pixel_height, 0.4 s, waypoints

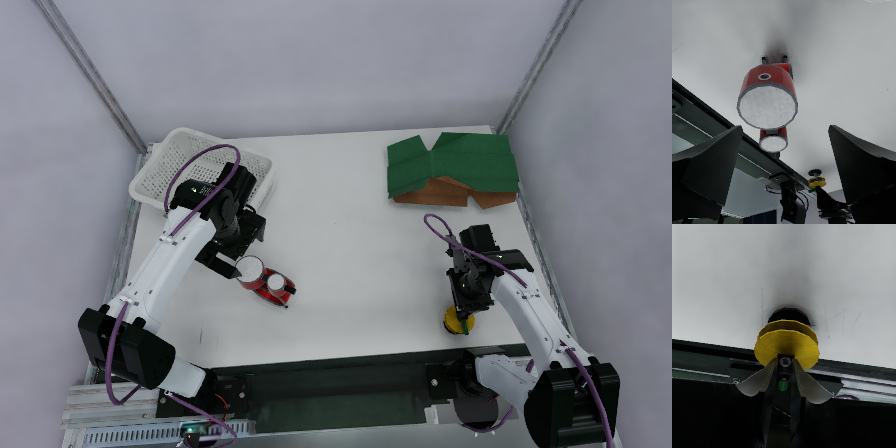R 297 886 248, -2 100 9, 99 1 13, 17. L -199 771 343, -13 98 14, 44 -7 90, 91. Camera 959, 0 88 48, 100 0 0

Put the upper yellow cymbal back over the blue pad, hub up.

R461311073500500500483 L243262184492499502501
